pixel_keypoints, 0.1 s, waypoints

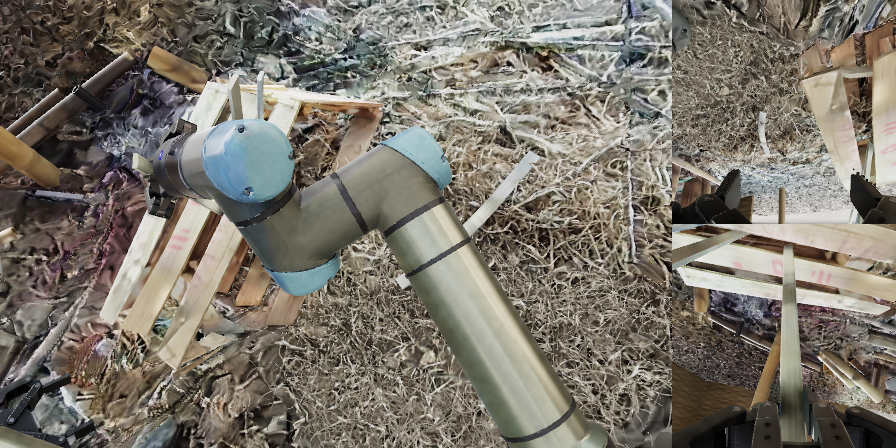R -260 -77 667, -61 -6 79, -24 96 -11, 21. L -399 276 727, 72 -29 63, -64 -62 45, 88. Camera 1124, -25 -39 -89

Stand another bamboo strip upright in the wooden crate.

R377422645348422622345439624 L158828500235723500262803499
